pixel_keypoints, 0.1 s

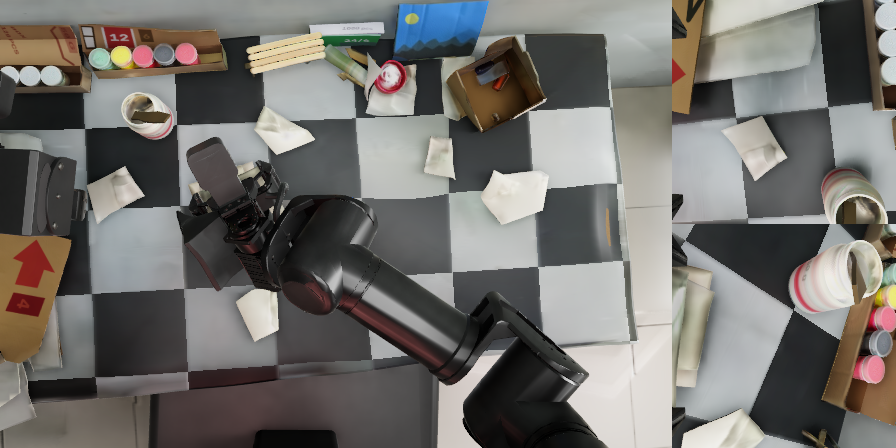R -163 -66 828, -33 -48 82, 88 -48 8, 95. L -385 -28 714, -7 2 100, 99 9 7, 105. Camera 872, 7 -2 -100

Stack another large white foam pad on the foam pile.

R403488506359459506418409503 L160459500
